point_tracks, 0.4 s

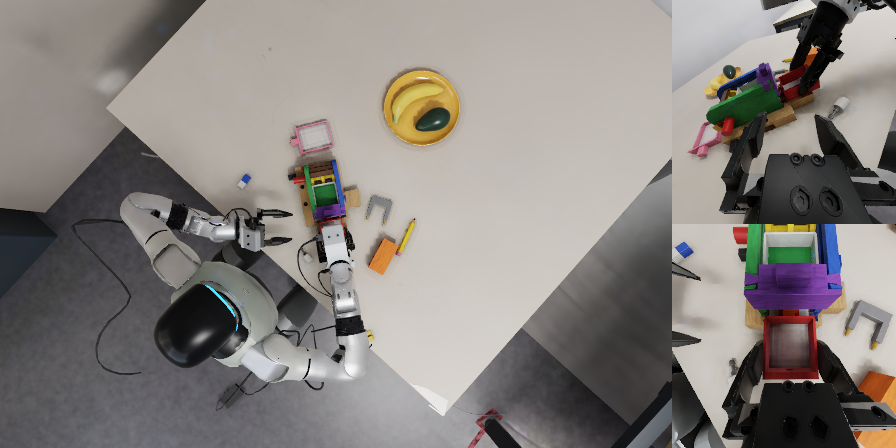R -8 23 1288, -14 -66 74, 98 -20 1, 60. L -119 8 1264, 96 -3 26, -7 93 36, 61. Camera 1327, 0 -4 -100
0: (339.4, 267.0, 1.200)
1: (317.4, 236.1, 1.288)
2: (348.1, 230.0, 1.288)
10: (240.2, 228.8, 1.232)
11: (288.1, 241.8, 1.278)
12: (289.2, 212.1, 1.249)

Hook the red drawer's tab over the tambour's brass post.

0: (338.1, 261.5, 1.199)
1: (324.0, 229.2, 1.286)
2: (338.8, 226.2, 1.287)
10: (240.2, 228.8, 1.232)
11: (288.1, 241.6, 1.278)
12: (289.1, 212.1, 1.249)
